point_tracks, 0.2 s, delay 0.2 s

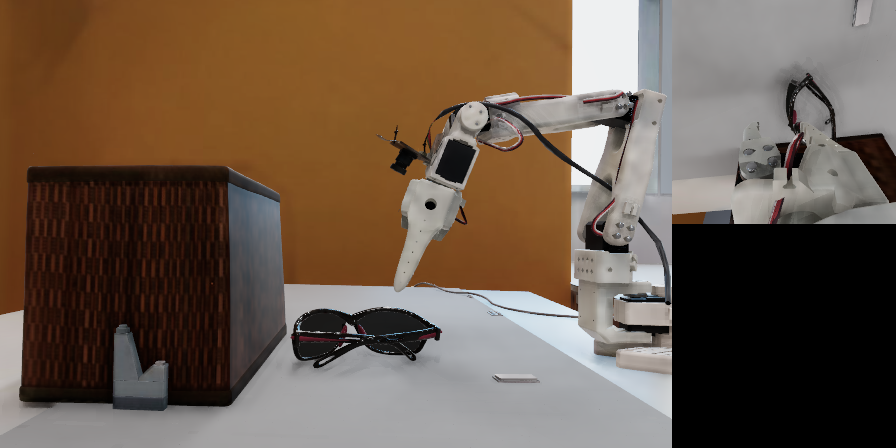R 61 50 539, -38 93 -2, -13 -7 -99, 39. Camera 112, 2 -100 1
0: (450.0, 158.7, 0.541)
1: (402.1, 277.8, 0.568)
2: (400.8, 279.0, 0.510)

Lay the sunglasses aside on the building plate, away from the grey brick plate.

0: (437.9, 187.6, 0.540)
1: (393.1, 306.7, 0.566)
2: (390.6, 311.3, 0.509)
